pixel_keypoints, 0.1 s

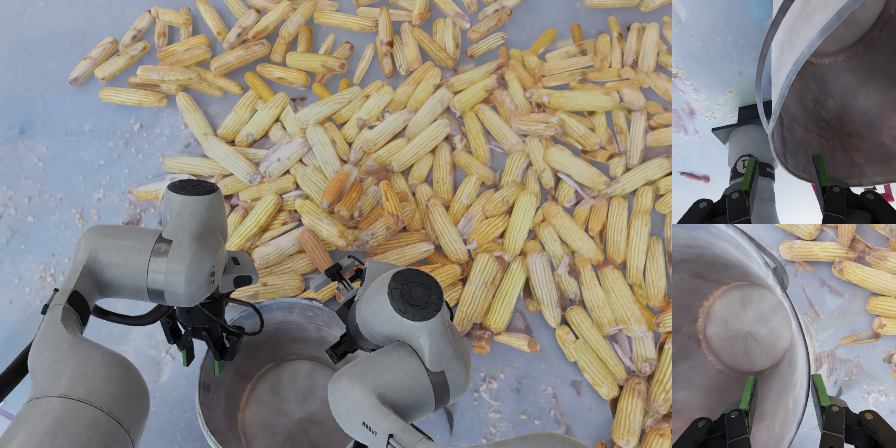R 28 202 992, -20 35 92, 77 -52 37, 47. L -222 234 963, -9 83 54, 95 23 -20, 47. Camera 1332, 0 -48 -88

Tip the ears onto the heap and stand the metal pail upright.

R560641426526680436554647434 L337605432362702434322684437
